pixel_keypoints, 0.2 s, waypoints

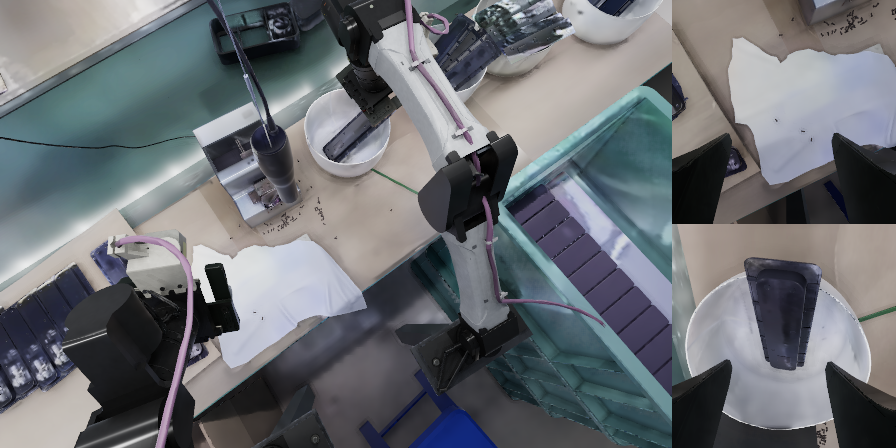R 59 -229 710, 23 0 97, 57 81 -13, 71. L -199 103 536, -10 -48 87, 99 -15 4, 76. Camera 759, 0 -27 -96

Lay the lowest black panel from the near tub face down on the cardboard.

R521289509521298507544348507 L348701516403600515337613514
